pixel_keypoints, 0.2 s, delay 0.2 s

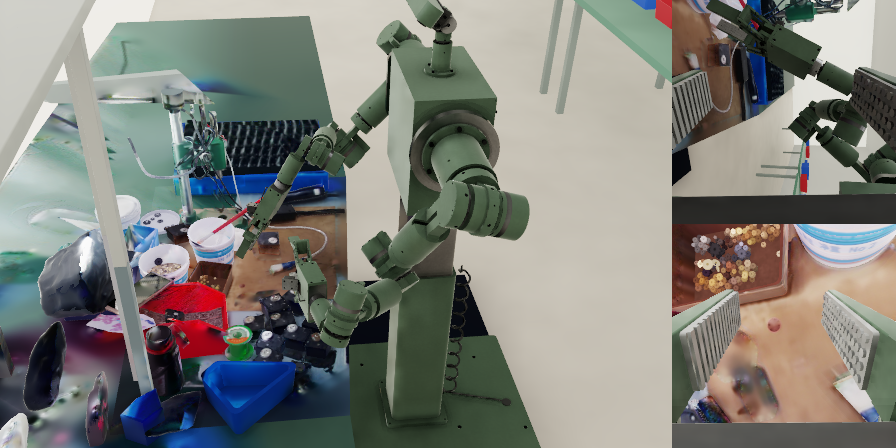R -246 68 2000, -48 77 41, 25 -33 91, 53. L -97 73 1684, -28 -40 87, 1 -91 -42, 83. Base. Head 0 55. Camera 1288, 0 -83 -56

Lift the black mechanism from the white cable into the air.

R463476533435532532442501541 L471584500457515499458579501 B500500500
